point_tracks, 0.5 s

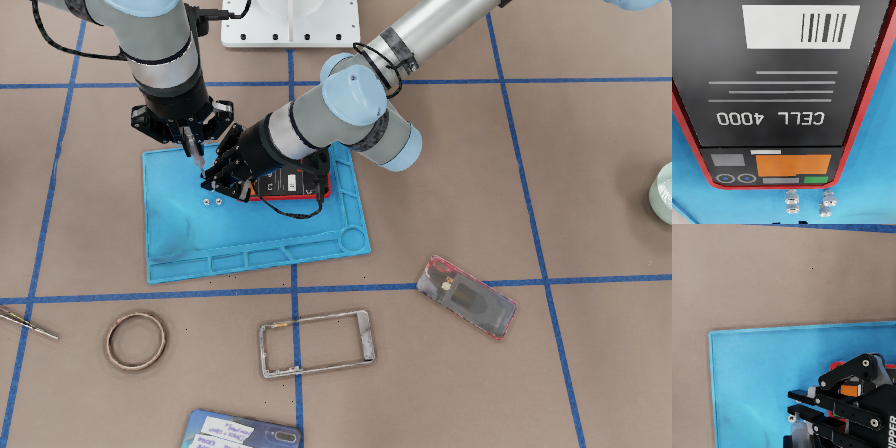R -203 -111 770, -5 41 91, 99 -8 9, 15. L -203 -71 867, -75 31 58, 6 91 -40, 15. Camera 805, 5 -41 -91
0: (175.8, 93.3, 0.661)
1: (181.7, 146.8, 0.768)
2: (206.3, 145.3, 0.772)
10: (259.8, 151.0, 0.796)
11: (209.7, 189.6, 0.860)
12: (210.4, 170.6, 0.874)

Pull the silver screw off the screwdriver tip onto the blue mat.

0: (175.8, 93.3, 0.661)
1: (187.0, 145.2, 0.770)
2: (201.0, 146.9, 0.770)
10: (264.1, 148.8, 0.789)
11: (213.2, 189.9, 0.850)
12: (213.9, 166.8, 0.867)
